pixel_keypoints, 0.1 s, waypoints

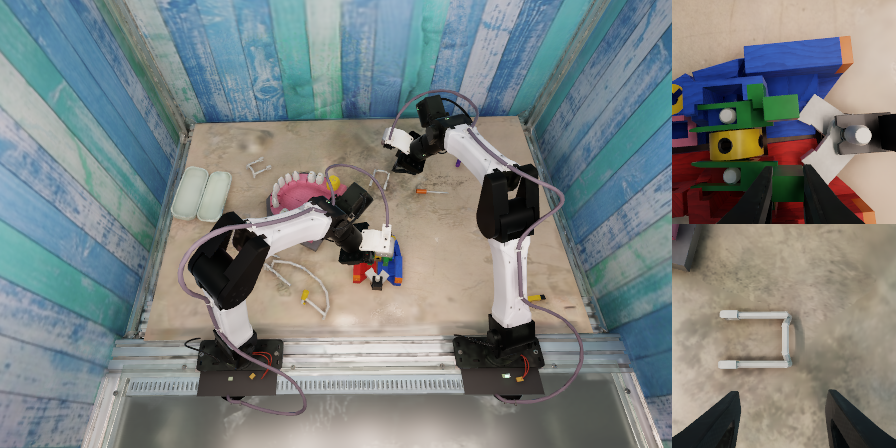R 176 -176 1062, -43 18 89, 30 -89 33, 45. L 87 86 945, 52 49 70, -17 86 -48, 17. Camera 924, -2 -50 -86

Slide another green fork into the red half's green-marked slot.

R586388510557425510563396509 L511519499534558502535546495
